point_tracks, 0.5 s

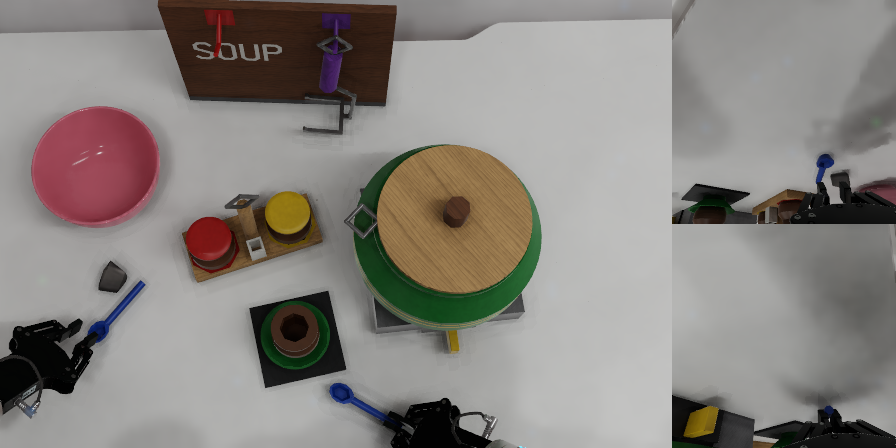R 66 222 998, -66 -15 74, -49 83 -27, 7. L -286 125 1004, 47 -36 80, -78 -59 19, 19. Camera 1040, 0 -31 -95
0: (478.7, 460.3, 0.910)
1: (400.7, 412.6, 1.002)
2: (389.4, 433.9, 0.994)
10: (-2.4, 390.3, 0.908)
11: (68.0, 324.9, 1.008)
12: (93.1, 346.3, 1.001)

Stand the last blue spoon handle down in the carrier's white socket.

0: (485.5, 459.2, 0.875)
1: (402.8, 413.0, 0.967)
2: (394.1, 429.5, 0.961)
10: (-2.6, 390.2, 0.908)
11: (68.0, 325.0, 1.008)
12: (93.0, 346.3, 1.001)
